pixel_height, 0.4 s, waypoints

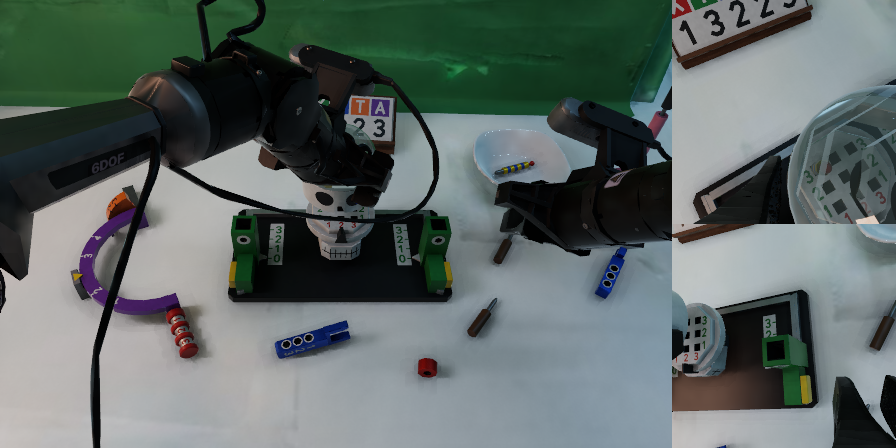R 201 416 377, -27 79 56, 94 35 -4, 20. L 15 418 447, 28 82 50, 88 0 -48, 80. Camera 537, 2 75 67, 100 -3 0

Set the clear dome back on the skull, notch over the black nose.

R526224120500500500501 L341190095499500500489
